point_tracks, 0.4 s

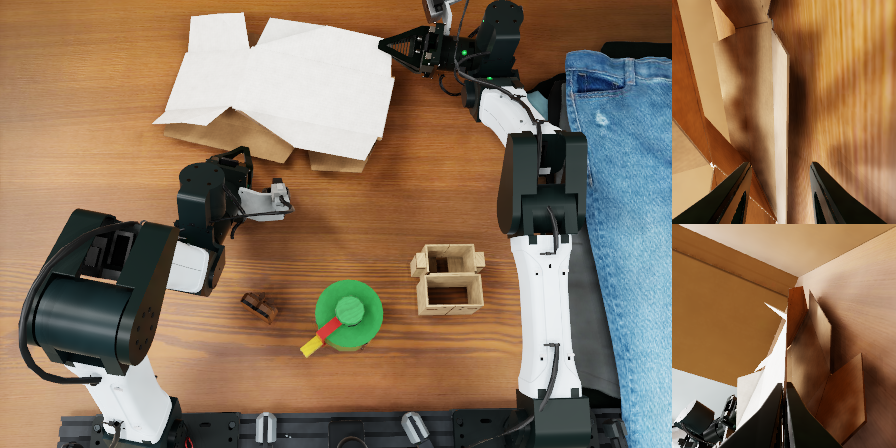R 80 -293 931, -99 -14 5, 5 -4 100, 3. L -150 -101 910, 18 -66 73, -14 72 68, 36. Camera 866, 2 -32 -95
0: (457.6, 55.0, 0.926)
1: (384.8, 43.6, 0.920)
2: (384.3, 47.4, 0.943)
10: (217.2, 208.9, 0.822)
11: (241.7, 174.4, 0.929)
12: (242.7, 146.9, 0.891)

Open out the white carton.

0: (456.4, 55.3, 0.927)
1: (383.7, 43.9, 0.924)
2: (383.4, 47.3, 0.944)
10: (224.6, 199.7, 0.823)
11: (247.4, 163.2, 0.927)
12: (247.5, 135.8, 0.887)
